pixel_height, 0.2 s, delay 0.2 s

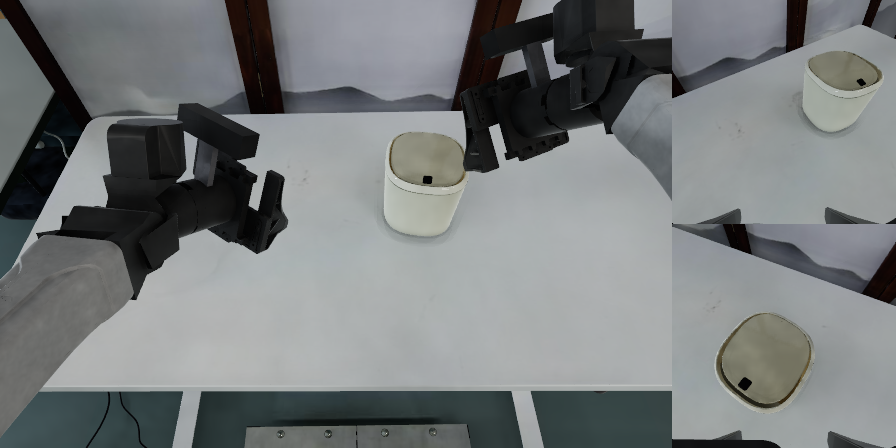R 207 428 426, -30 74 60, 91 2 42, 74. L -115 462 361, 50 52 70, 82 0 -58, 73. Camera 644, -2 80 59, 100 2 0

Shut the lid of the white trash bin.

R515154243508496502501 L261213182500500500501
